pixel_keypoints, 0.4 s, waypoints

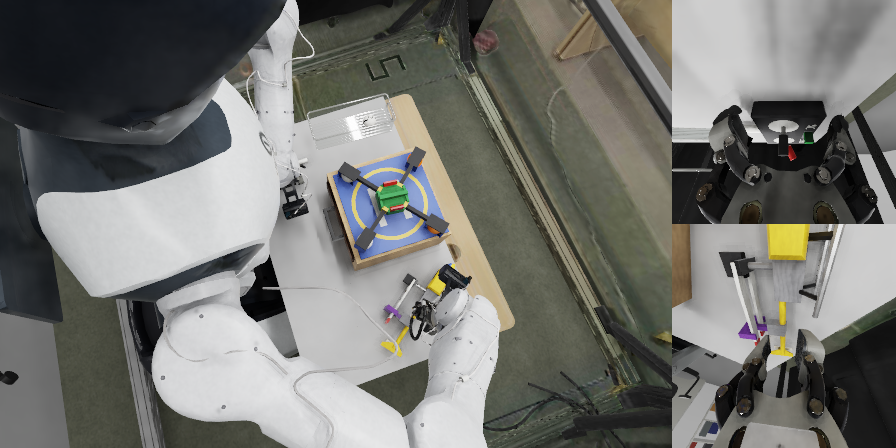R 221 237 955, -13 21 97, 81 58 -2, 35. L -167 -129 1132, -10 3 99, -94 32 -10, 110. Camera 1072, 0 -27 -96

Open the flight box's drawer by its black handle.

R605640500578630500594646500 L442412425418441424464416438
